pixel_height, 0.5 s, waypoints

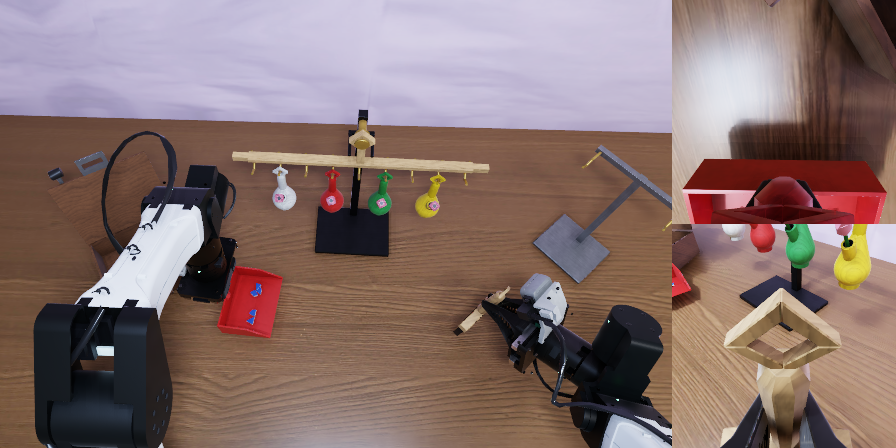R 248 700 244, -65 31 69, 74 4 67, 14. L -183 771 292, -3 100 -4, 14 5 99, 14. Camera 849, 2 88 47, 100 -2 0

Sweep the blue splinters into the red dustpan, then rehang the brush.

R518295159498535499486 L161266155510487501486
